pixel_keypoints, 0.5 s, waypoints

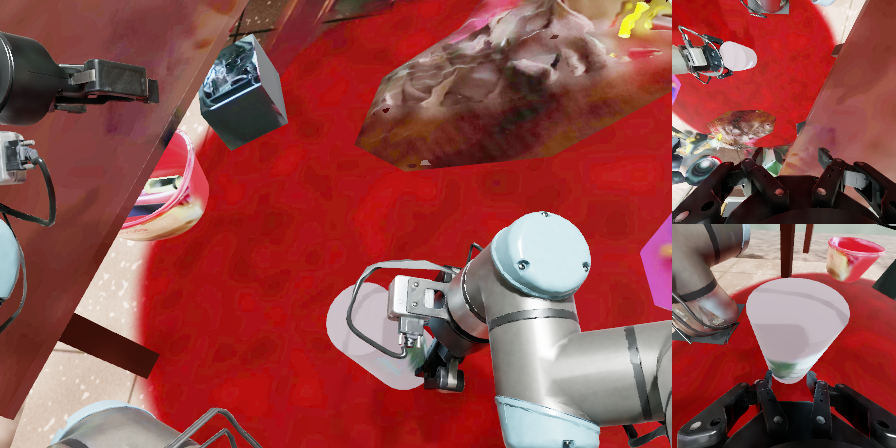R 109 147 891, -20 40 90, 10 -90 42, 59. L -216 -126 742, 43 -4 90, -90 3 43, 88. Camera 868, -40 -43 -81

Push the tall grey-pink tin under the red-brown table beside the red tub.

R589635526556720524560634522
